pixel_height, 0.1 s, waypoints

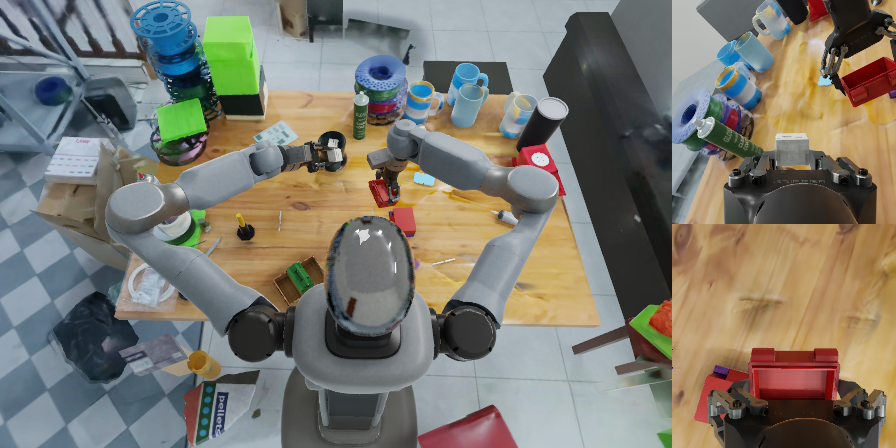R 150 1108 729, -9 99 6, -34 -9 93, 94. L -24 998 800, 58 62 53, 16 56 -82, 37. Camera 1229, -1 88 48, 100 1 0

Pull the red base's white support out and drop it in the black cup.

R401199102497508487459 L329141228519504524463
